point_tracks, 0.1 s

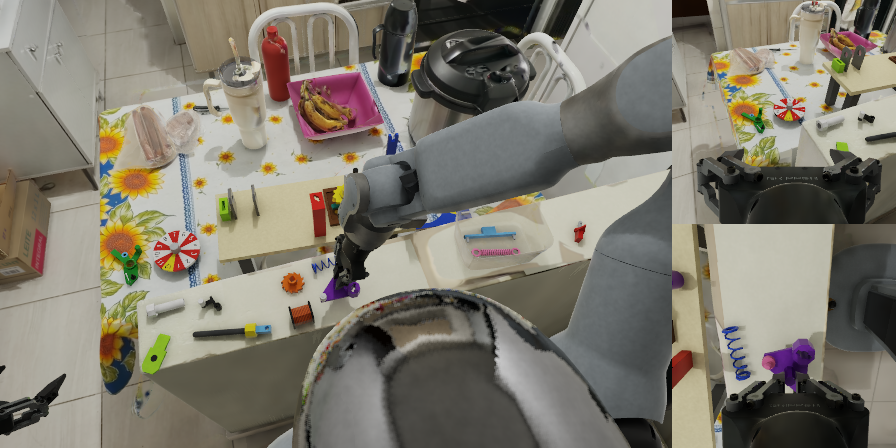R 4 116 868, -24 57 79, 25 82 -52, 13. L -478 232 708, 11 -35 93, 99 10 -8, 102. Camera 1019, 0 -53 -85
0: (354.4, 251.4, 0.773)
1: (335.7, 276.0, 0.876)
2: (339.9, 291.0, 0.860)
10: (-31.5, 427.9, 0.597)
11: (71.1, 374.6, 0.703)
12: (-0.5, 364.9, 0.713)

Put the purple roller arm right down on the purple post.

0: (355.0, 251.7, 0.772)
1: (337.1, 279.4, 0.872)
2: (339.6, 288.5, 0.862)
